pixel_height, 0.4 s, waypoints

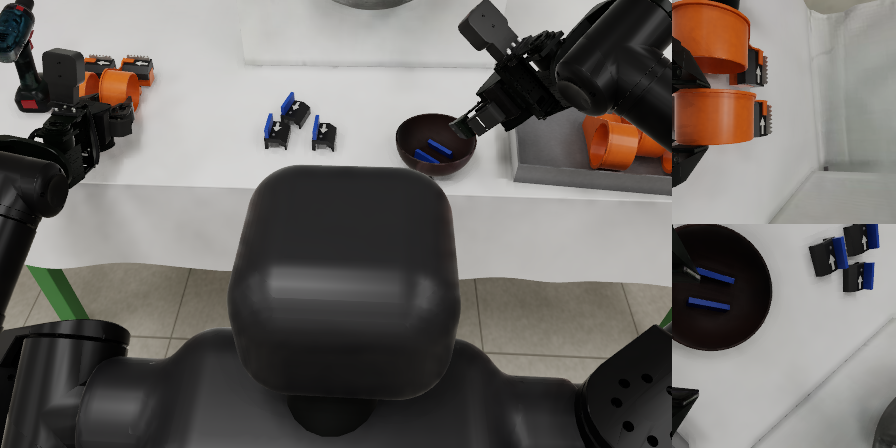R 202 589 780, -39 73 57, 63 -24 74, 84. L -409 643 893, 3 26 97, 99 9 -6, 47. Camera 685, -1 74 68, 100 2 0

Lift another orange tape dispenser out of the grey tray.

R495113096494496491509 L115104040500500500514
